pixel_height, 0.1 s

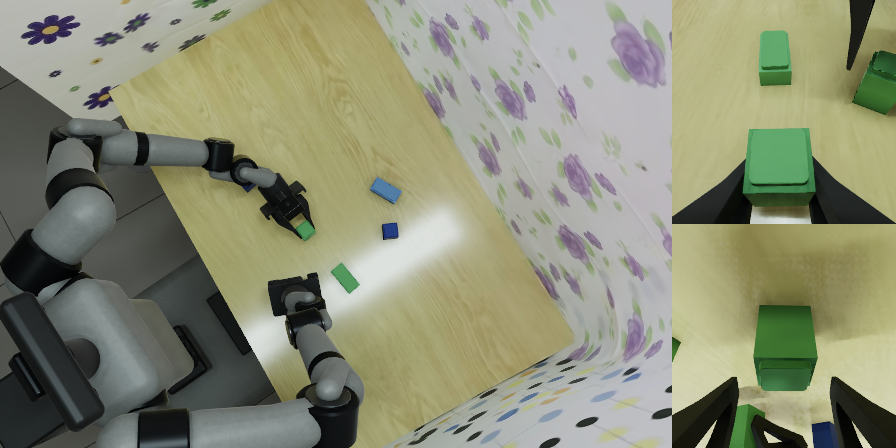R -94 1463 53, -8 92 38, -98 -1 -19, 56. L -74 1473 167, 54 47 -70, -79 0 -61, 31. Camera 1512, 0 99 12, 100 0 0

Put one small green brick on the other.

R296285041498502499501 L305229039500500500489
